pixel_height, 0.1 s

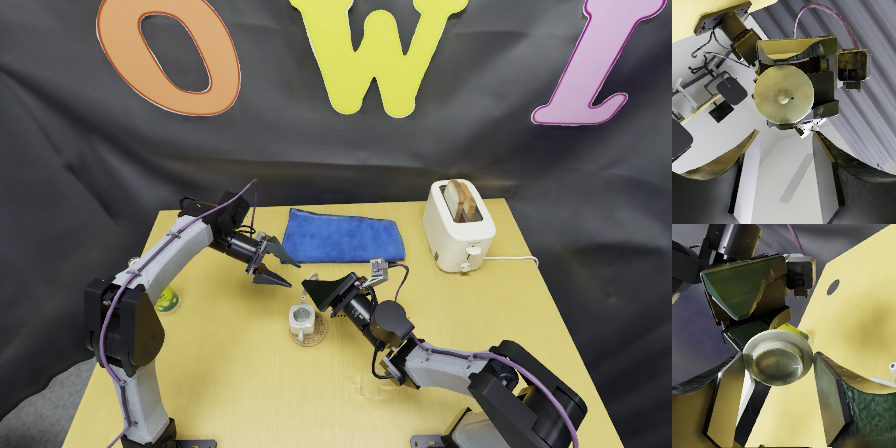R -63 659 392, -65 -14 75, 31 85 42, 54. L -114 639 407, 87 44 -21, 46 -62 64, 42. Camera 885, -2 76 65, 100 2 0

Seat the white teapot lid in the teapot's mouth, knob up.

R315287240502497506459 L289276248490500498499
